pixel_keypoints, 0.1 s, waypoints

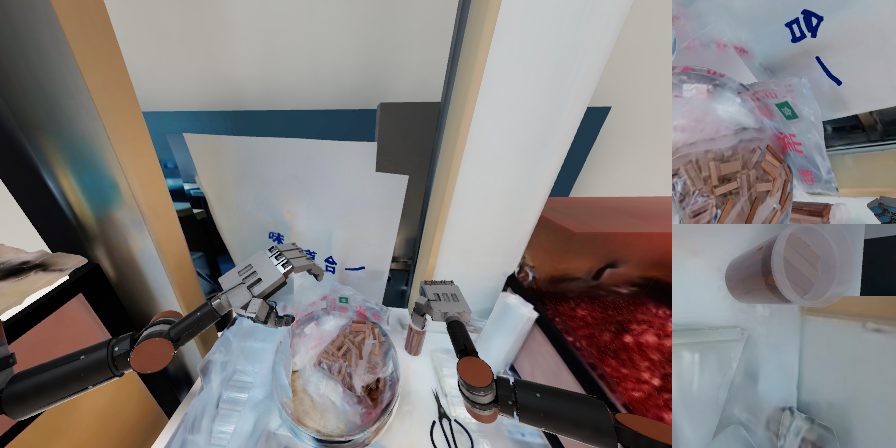R 310 319 758, 7 86 50, -66 41 -63, 86, tips -100 -50 144, -129 -154 145, -101 -171 142, -72 -185 139. L -107 198 567, 22 63 74, 30 -77 56, 97, tips -102 50 143, -132 166 143, -101 178 142, -70 191 140. Base. Camera 846, -1 -90 -44

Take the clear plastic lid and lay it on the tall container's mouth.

R593599495595620498582654489t500499500i500501500m500501500r500501500 L439582501469581504448650495i501499500m501499500r501499500 B500500500
